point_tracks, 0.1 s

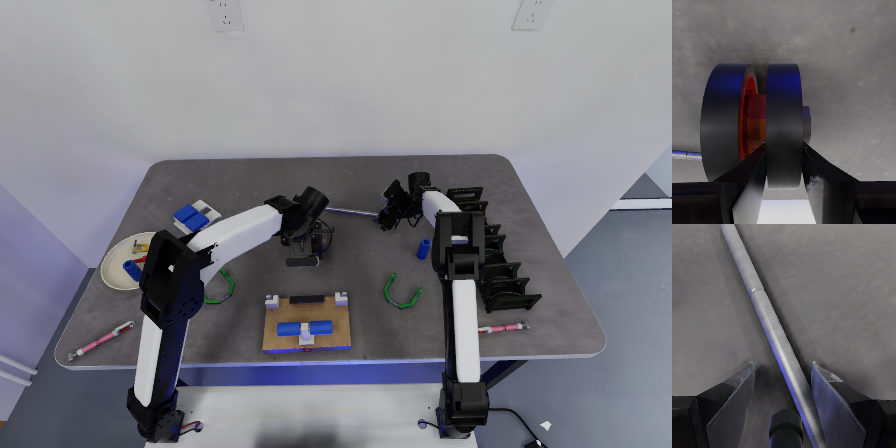R 139 -27 1072, -59 16 79, 55 -63 54, 39. L -91 36 905, -2 21 98, -100 4 -3, 24. Camera 815, 0 -64 -76
0: (407.0, 208.2, 0.977)
1: (374.5, 221.3, 1.056)
2: (383.3, 210.0, 1.088)
10: (299.0, 228.9, 0.787)
11: (294.8, 237.6, 0.904)
12: (310.8, 237.0, 0.905)

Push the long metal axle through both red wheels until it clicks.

0: (406.1, 210.2, 0.970)
1: (373.3, 223.5, 1.049)
2: (382.4, 211.8, 1.082)
10: (299.0, 228.8, 0.787)
11: (299.2, 237.4, 0.904)
12: (306.5, 237.1, 0.905)
